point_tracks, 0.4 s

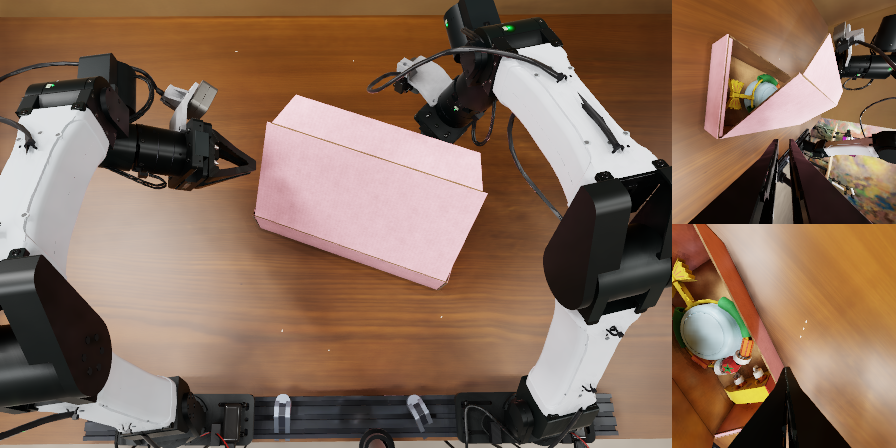R 147 -144 746, -24 21 95, 70 -65 32, 0. L -126 -80 640, 82 8 57, 57 -19 -80, 13. Camera 788, 0 -30 -95
0: (465.0, 99.6, 0.632)
1: (423.6, 137.8, 0.743)
2: (431.5, 130.5, 0.749)
10: (153.5, 151.2, 0.572)
11: (249.5, 162.2, 0.627)
12: (239.5, 169.2, 0.653)

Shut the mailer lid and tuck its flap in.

0: (466.7, 76.5, 0.643)
1: (421.3, 118.9, 0.750)
2: (425.9, 109.7, 0.757)
10: (159.7, 145.7, 0.514)
11: (265.9, 161.7, 0.570)
12: (244.6, 159.8, 0.612)
